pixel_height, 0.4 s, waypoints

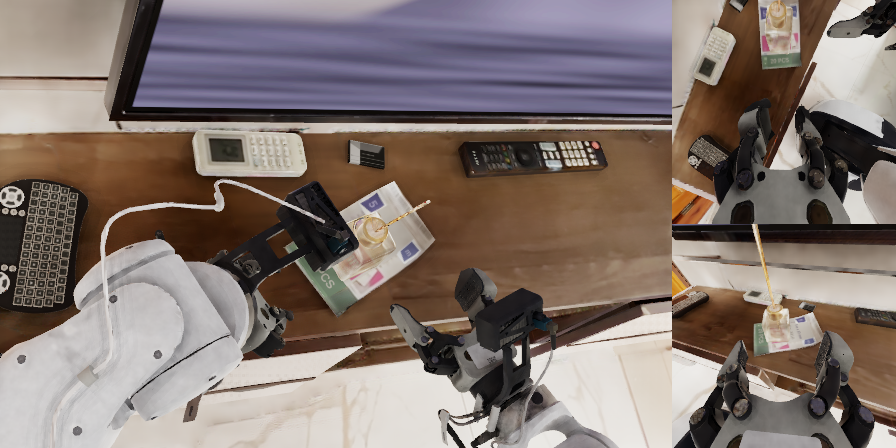R 382 739 296, -50 20 84, 86 0 51, 95. L 187 700 250, 51 76 40, 61 1 -80, 31. Camera 835, 31 85 41, 94 -35 0

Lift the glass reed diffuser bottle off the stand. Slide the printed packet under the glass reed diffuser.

done
